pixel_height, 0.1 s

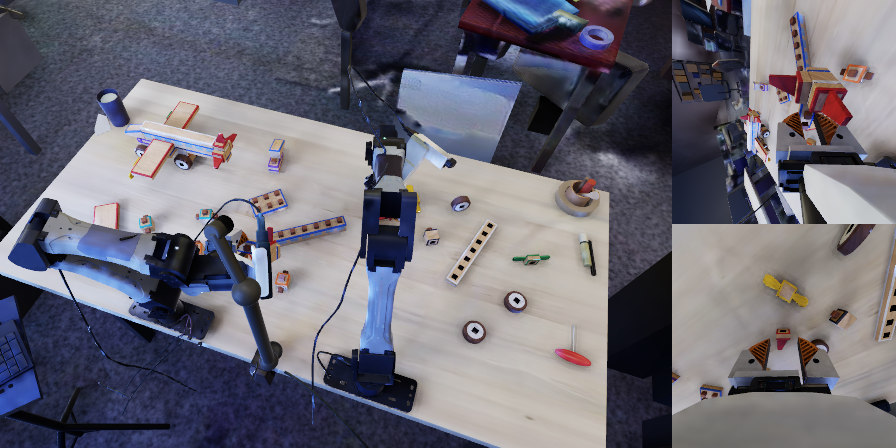R 136 986 672, 14 99 11, 66 -1 -76, 57. L -222 916 514, 28 63 72, -2 76 -65, 31. Camera 1037, 0 85 53, 100 0 0

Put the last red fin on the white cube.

R386211035500501501501 L241247122500500500469
